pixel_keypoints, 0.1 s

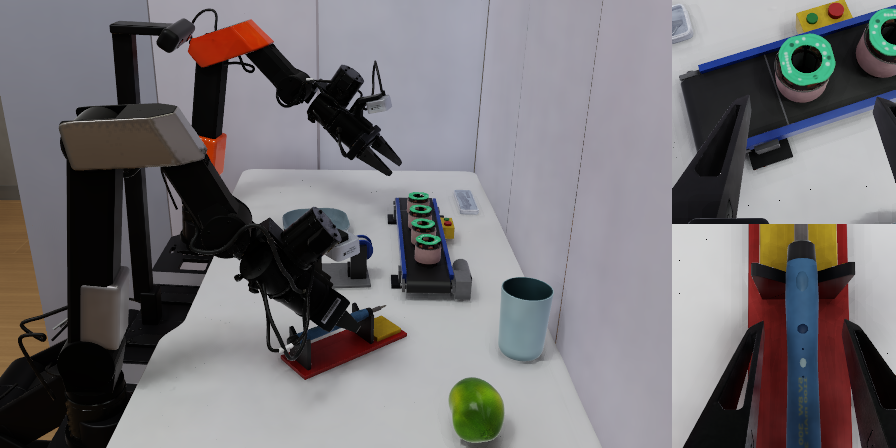R 14 141 1003, 58 48 66, 59 32 -75, 39. L 113 -117 1387, 76 65 -5, -37 37 -86, 63. Camera 573, 0 -92 -40

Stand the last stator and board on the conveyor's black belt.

R460593500497631502523658498 L511356500549424498562404502
